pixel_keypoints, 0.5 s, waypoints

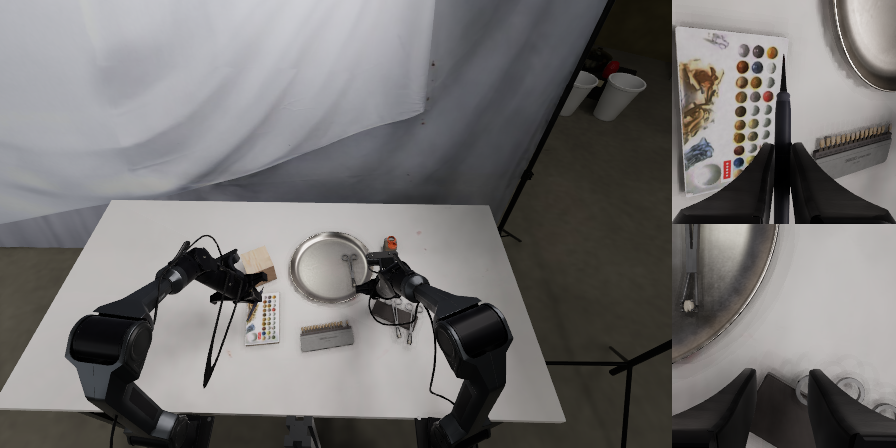R 132 189 989, -2 33 94, 100 -6 4, 30. L -215 196 930, 44 50 74, 88 -41 -25, 9. Camera 956, 0 -63 -78

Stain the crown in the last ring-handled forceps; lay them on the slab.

R534559534518575529539573531 L390584500423608501417611499
